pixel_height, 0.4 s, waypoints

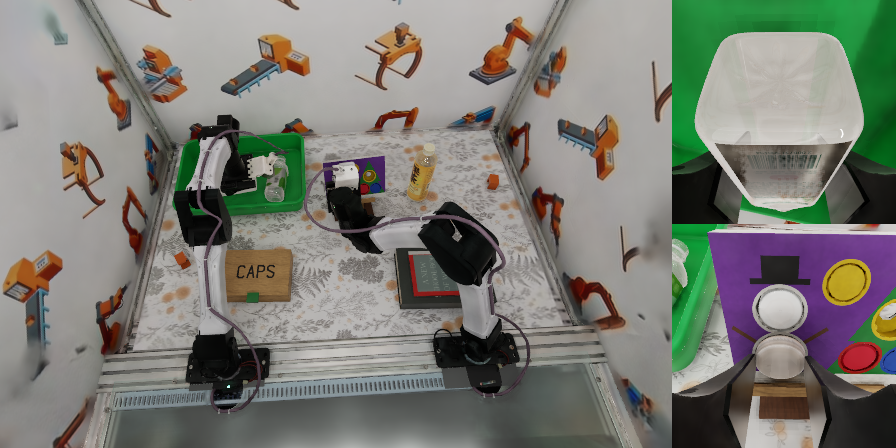R -6 843 628, -14 24 96, 99 -1 15, 39. L -349 900 704, -2 98 18, 16 18 -97, 55. Camera 950, -2 85 52, 100 2 0

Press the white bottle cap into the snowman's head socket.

R341192107500500500496 L231185050501500500527
